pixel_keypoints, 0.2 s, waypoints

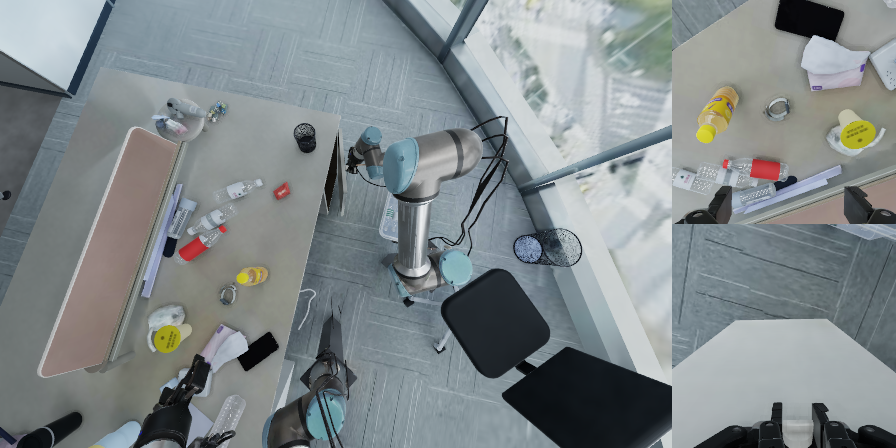R 66 -292 1182, -25 16 95, 6 99 -15, 27. L -343 337 520, -35 -19 92, -68 73 -11, 87. Camera 994, 0 -15 -99

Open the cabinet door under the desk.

R520400500512407501513424499 L333799500331752499368691501
